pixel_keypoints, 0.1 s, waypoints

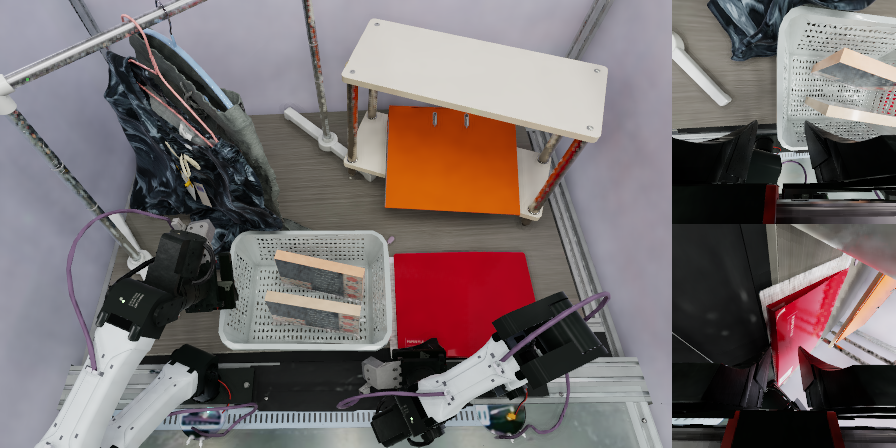R 201 270 918, 2 -28 96, -3 -96 -28, 43. L -234 136 847, 11 -6 99, 99 -8 -11, 72. Camera 961, -3 -51 -86

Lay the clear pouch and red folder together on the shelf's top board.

R606745510595711510595668508 L353627500405603500357607501
